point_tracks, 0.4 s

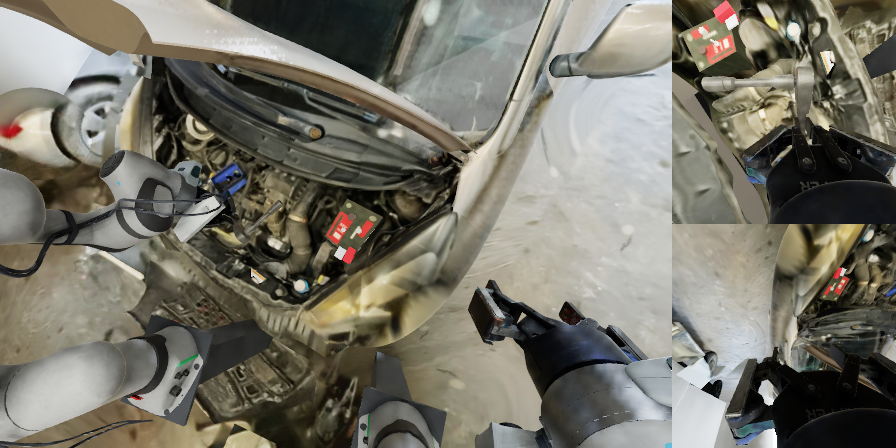R 239 92 388, 23 -28 93, -95 -27 15, 87. L -303 -16 901, 41 30 86, -76 64 13, 16. Camera 1631, -13 -21 -97
0: (572.5, 363.6, 0.276)
1: (571.0, 309.9, 0.380)
2: (482.0, 284.1, 0.396)
10: (200.7, 203.8, 0.798)
11: (228.4, 222.5, 0.904)
12: (237.3, 214.5, 0.899)

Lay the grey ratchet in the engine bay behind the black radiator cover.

10: (200.3, 216.7, 0.872)
11: (228.0, 236.7, 0.966)
12: (232.5, 232.0, 0.966)
